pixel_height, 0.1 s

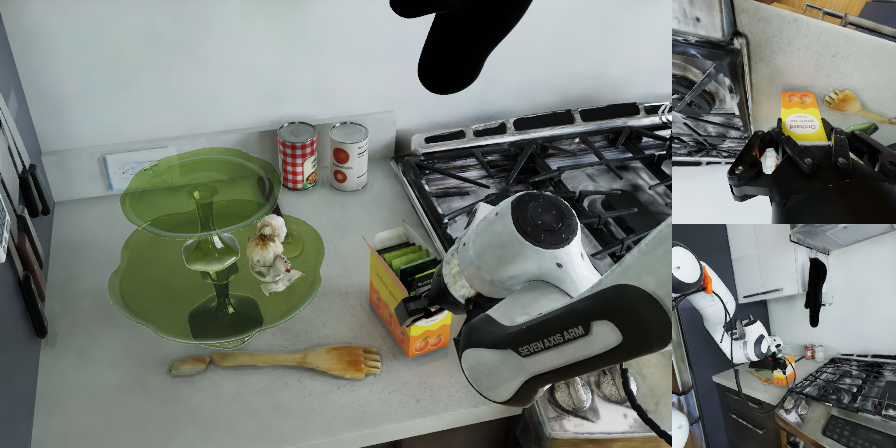R 138 738 719, -21 86 46, -91 0 -41, 67. Camera 822, 0 63 78, 100 -1 0

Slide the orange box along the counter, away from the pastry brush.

R445326094503493502460
